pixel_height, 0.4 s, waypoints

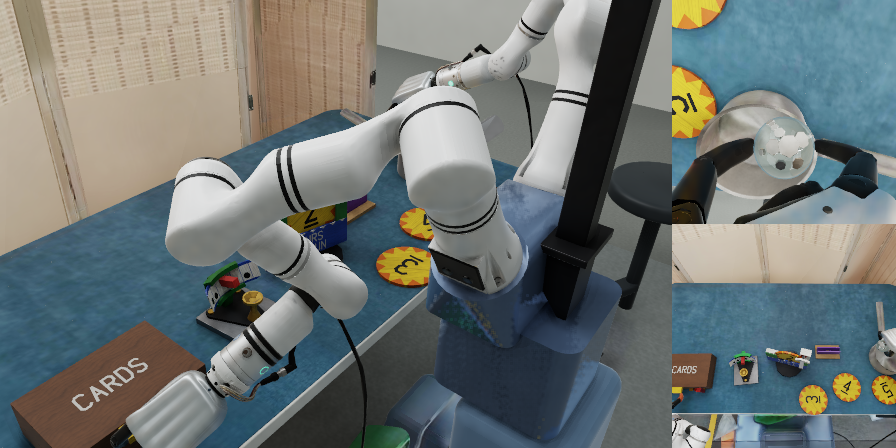R 178 618 1367, -1 100 8, -87 -5 48, 53, tips 1 88 130, -11 133 158, -18 81 95, -35 85 84, -51 84 72. L -254 678 545, -59 65 48, -64 0 -77, 59, tips 3 83 135, 20 132 160, 26 76 99, 42 76 86, 54 81 69. Camera 762, 0 55 84, 100 0 0

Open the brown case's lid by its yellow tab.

R431132116508516490451t500499501i500500500 L147424084500500500506t500501499i500500500
